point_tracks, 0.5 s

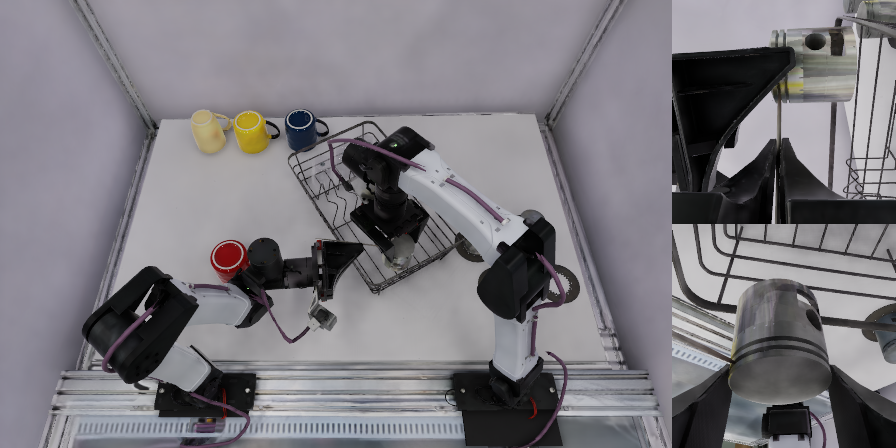R 125 43 855, 5 51 86, 77 -57 29, 59. L 43 53 852, 100 -8 2, 1 47 88, 2. Camera 954, -3 -51 -86
0: (404.8, 213.1, 0.752)
1: (384.7, 257.7, 0.843)
2: (414.4, 234.2, 0.866)
10: (296.5, 255.9, 0.849)
11: (358.0, 253.4, 0.861)
12: (358.3, 248.8, 0.842)

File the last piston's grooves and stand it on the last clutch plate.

0: (403.9, 212.5, 0.753)
1: (391.8, 251.0, 0.850)
2: (406.1, 239.5, 0.861)
10: (296.4, 255.7, 0.851)
11: (357.7, 253.0, 0.863)
12: (358.0, 248.7, 0.845)
